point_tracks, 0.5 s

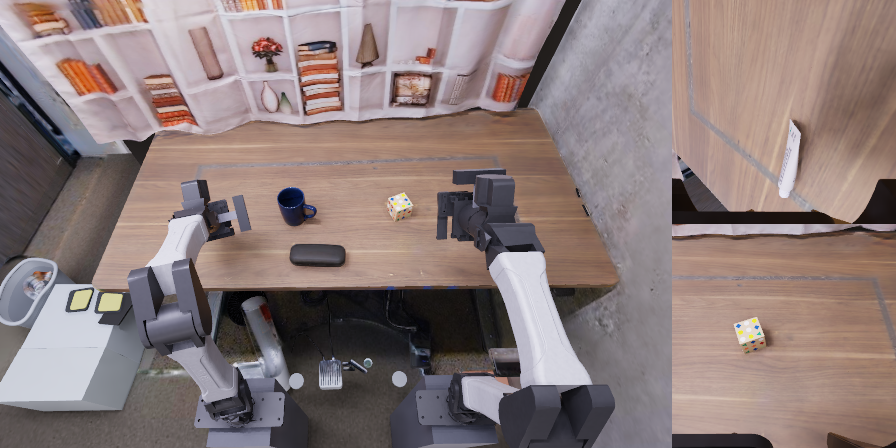R 274 8 805, 0 -25 97, 100 -4 -1, 74. L -377 4 980, -15 -1 99, 24 97 4, 46. Camera 913, -3 -56 -83
0: (477.0, 243.6, 0.688)
1: (435.9, 228.2, 0.805)
2: (477.3, 226.6, 0.804)
10: (188.5, 226.0, 0.862)
11: (202.7, 237.1, 0.982)
12: (196.6, 214.0, 0.979)

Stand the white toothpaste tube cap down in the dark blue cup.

0: (477.0, 243.6, 0.688)
1: (435.9, 228.3, 0.805)
2: (477.3, 226.6, 0.804)
10: (189.8, 227.8, 0.889)
11: (200.4, 240.7, 1.006)
12: (197.6, 217.7, 1.007)
